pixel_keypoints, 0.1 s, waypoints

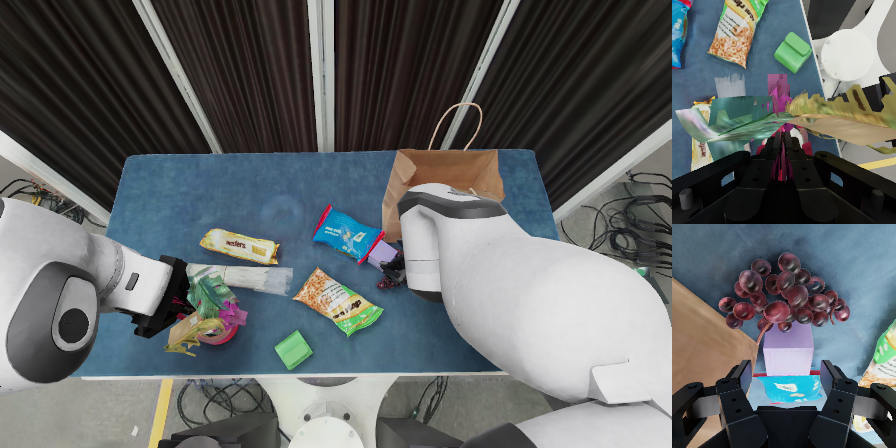R 134 69 831, -40 5 91, -62 72 -31, 62. L -254 139 612, 24 41 88, -24 90 -36, 2. Camera 869, -1 -41 -91

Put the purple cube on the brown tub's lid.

R590549500568526501546569499 L274577511325618508329604506
